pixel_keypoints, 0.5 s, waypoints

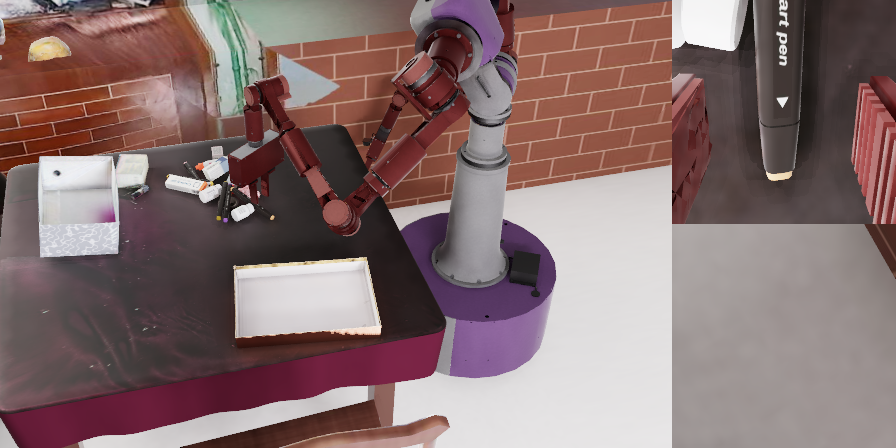R 125 -235 3125, -33 68 65, 28 -59 76, 92. L -201 -76 2207, 1 79 61, 62 -48 62, 34. Base. Head 43 48. Camera 1344, 0 -79 -61

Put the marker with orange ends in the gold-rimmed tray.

R545371500 L425420509433470508423482510 B500500500
